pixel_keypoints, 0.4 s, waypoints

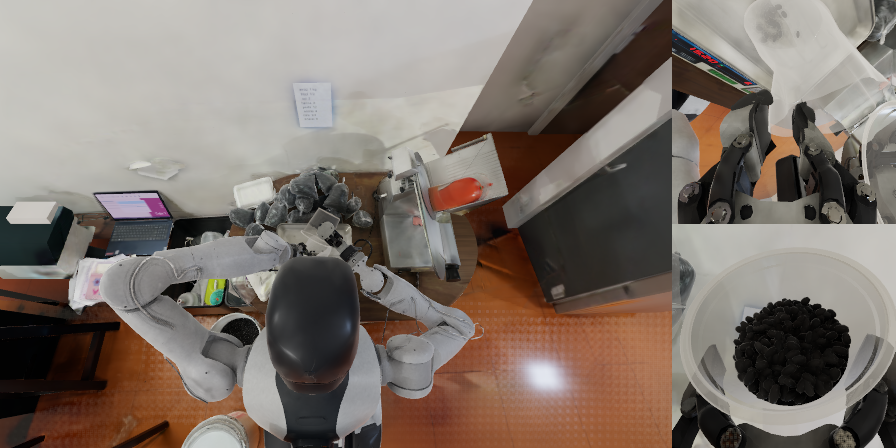R -45 10 968, -68 -70 19, -15 -13 -98, 110. L -116 116 1022, 33 15 93, 55 -83 -6, 16. Camera 1250, 2 -43 -90

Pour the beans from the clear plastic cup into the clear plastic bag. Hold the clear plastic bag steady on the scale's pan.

R512539502491506485486498527 L453545500470544500467550499
